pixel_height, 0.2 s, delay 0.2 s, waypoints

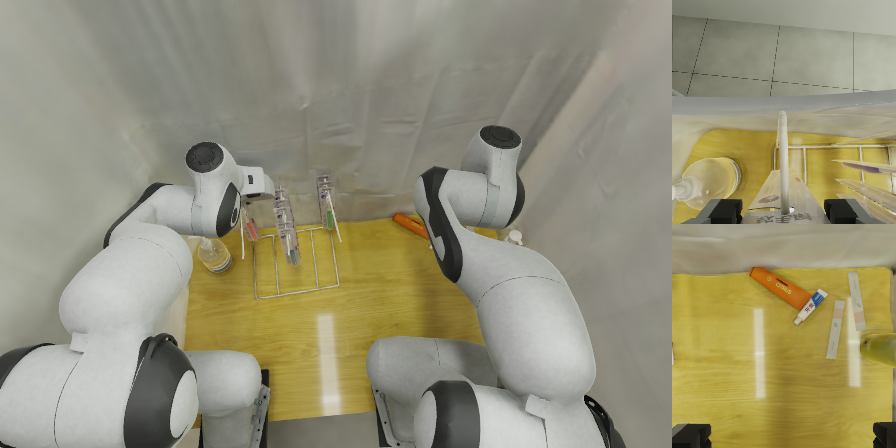R 283 780 435, 1 100 -2, 100 0 8, 78. L -257 820 509, -4 97 25, 99 0 16, 41. Camera 1126, 0 88 48, 100 1 0

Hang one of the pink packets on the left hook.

R456219347500500500500 L238203306500500500532
